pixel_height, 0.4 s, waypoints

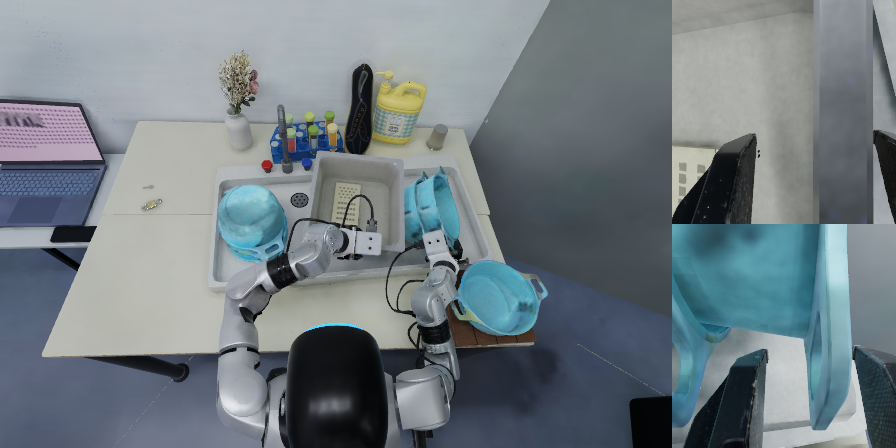R 333 737 390, 41 40 82, 76 -64 -7, 30. L 99 720 373, 55 77 33, -7 43 -90, 45. Camera 868, 5 86 51, 100 -5 0

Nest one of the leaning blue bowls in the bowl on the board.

R450244131502500501499 L361246144500501500499
